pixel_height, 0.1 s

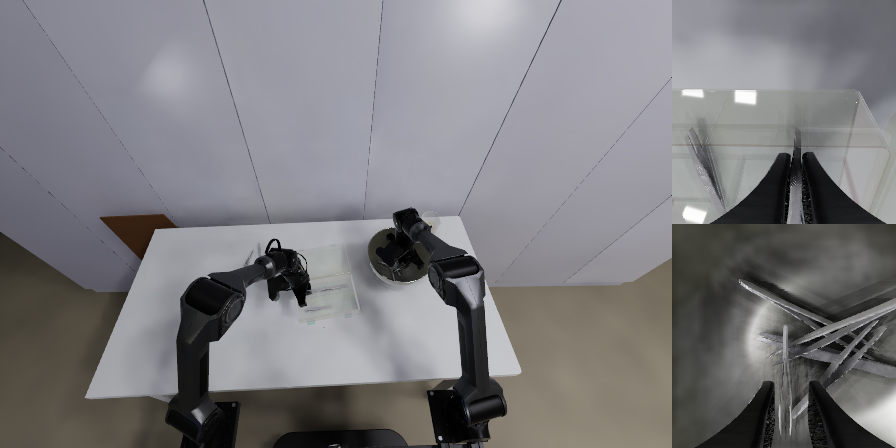R 217 880 530, 12 99 -6, -53 12 84, 18. L -106 886 432, 24 97 3, -19 2 98, 6. Camera 913, -1 78 62, 100 1 0

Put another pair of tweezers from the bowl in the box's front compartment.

R404265021497500499501 L306292022499501501494
